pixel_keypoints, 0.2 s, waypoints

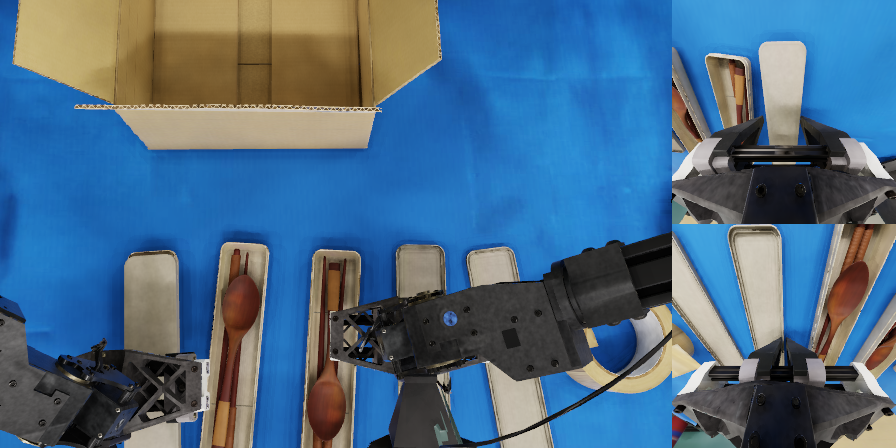R 67 121 655, -3 22 98, -100 -2 -3, 2. L -187 163 625, 3 21 98, -100 6 2, 60. Camera 681, 2 -21 -98

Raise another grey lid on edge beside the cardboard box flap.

R580662509572670507555669508 L270742503277739503359731502
